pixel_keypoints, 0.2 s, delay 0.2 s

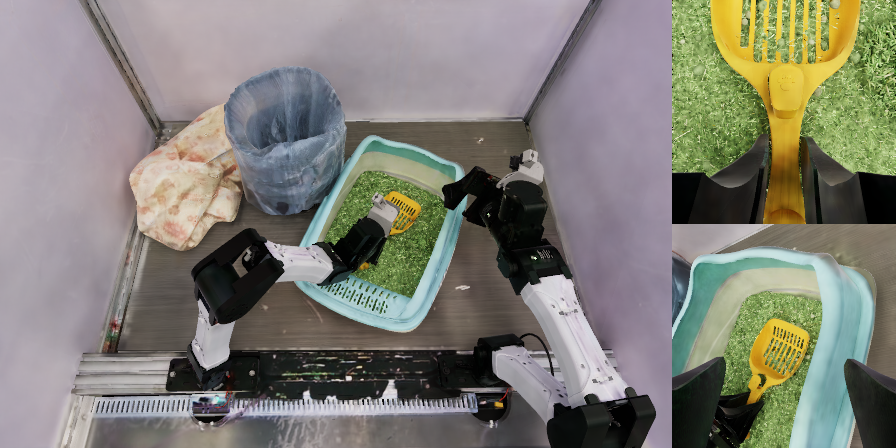R 275 -63 867, -10 -63 77, 89 28 35, 87. L 103 44 1047, 48 -33 81, 82 51 -28, 21. Camera 978, 0 -49 -87

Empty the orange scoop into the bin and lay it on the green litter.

R650510500609444500648467500 L516549484552533478528512489
